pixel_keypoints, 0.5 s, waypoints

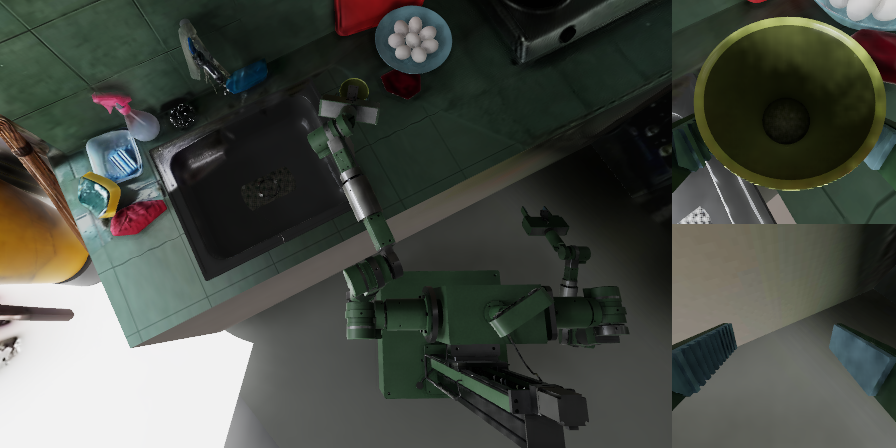R 849 -59 1758, -1 -59 80, 100 -1 0, 86. L 48 -356 1180, 10 -47 88, 99 16 -3, 86. Base. Head 31 6. Camera 1131, 0 -21 -98

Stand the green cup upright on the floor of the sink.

R708504500684480500709479500 L515329508531319508503312507 B500500500
